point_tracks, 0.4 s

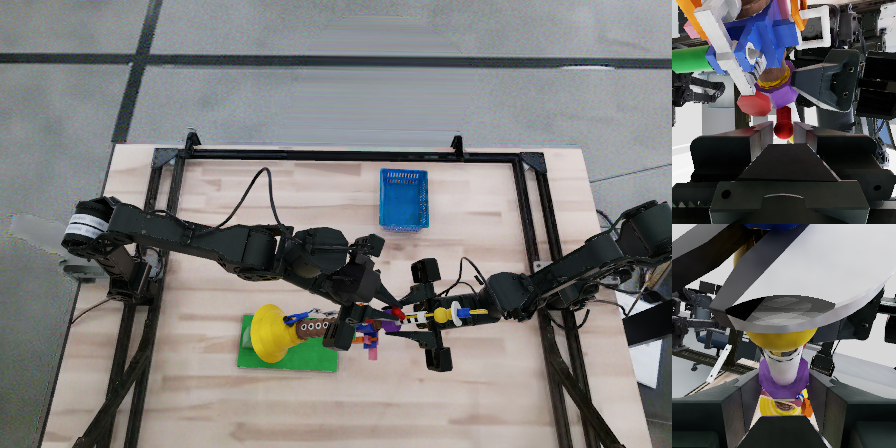R 92 162 801, -97 9 -22, -13 -97 19, 36. L 91 139 763, 87 43 25, 32 -87 37, 16. Camera 1045, 0 -42 -91
0: (456.2, 311.4, 0.827)
1: (393.2, 337.5, 0.796)
2: (388.2, 303.7, 0.806)
10: (327.6, 280.9, 0.733)
11: (396.1, 300.3, 0.770)
12: (389.7, 321.5, 0.757)

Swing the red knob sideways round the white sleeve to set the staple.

0: (456.3, 311.5, 0.827)
1: (393.1, 336.1, 0.796)
2: (388.5, 305.4, 0.806)
10: (330.4, 279.8, 0.730)
11: (398.4, 301.2, 0.766)
12: (392.7, 319.7, 0.755)
